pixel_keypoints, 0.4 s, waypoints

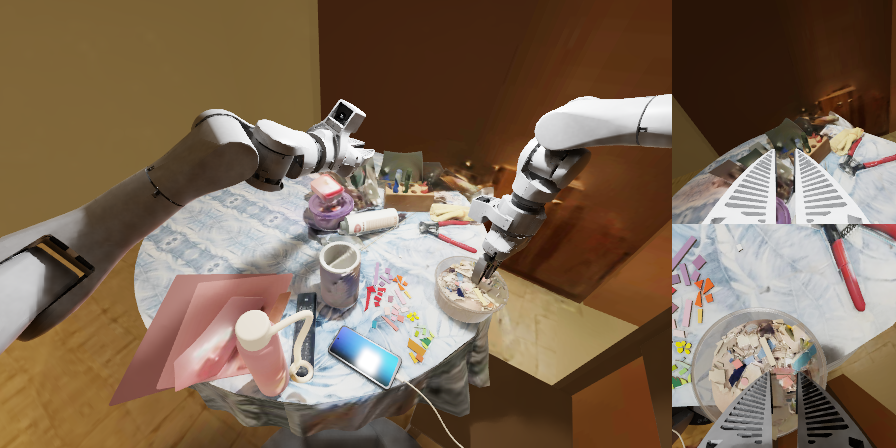R 376 136 700, 0 75 67, 87 -33 37, 33. L 71 -183 668, 49 -25 84, 73 64 -24, 23. Base. Camera 647, 1 -75 -66

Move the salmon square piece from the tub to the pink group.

R662529503639583504650572500 L506391501536399499521381502
